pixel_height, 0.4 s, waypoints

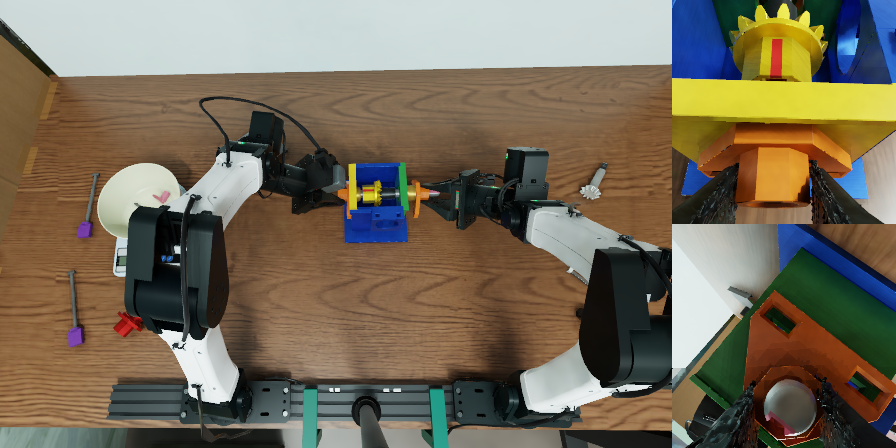R 153 703 316, -79 48 38, 3 65 -76, 27. L -25 703 318, 80 60 2, 2 0 -100, 27. Camera 799, -4 94 34, 100 4 0

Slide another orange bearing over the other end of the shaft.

R422194101502501498473 L338194096500500500473
